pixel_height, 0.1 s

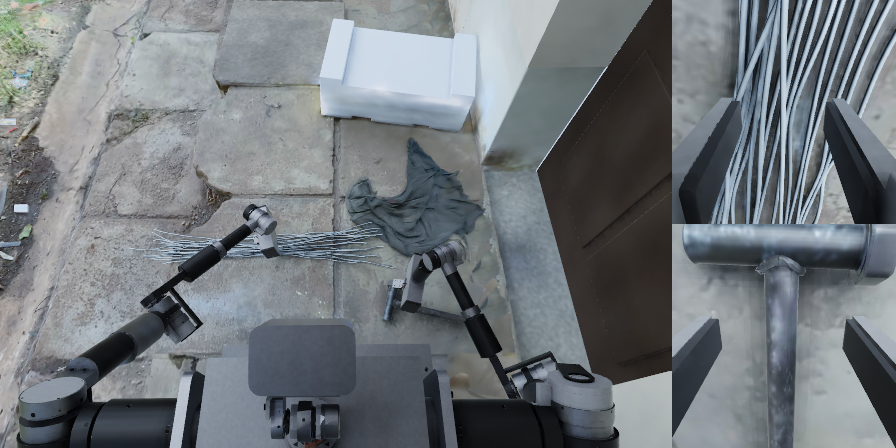R 197 1293 438, -9 100 2, 23 0 97, 46. L -237 1350 652, 9 99 13, -23 -11 97, 31. Camera 1412, -1 88 47, 100 2 0

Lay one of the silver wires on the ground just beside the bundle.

R406296115499501499501 L276244051500499500479
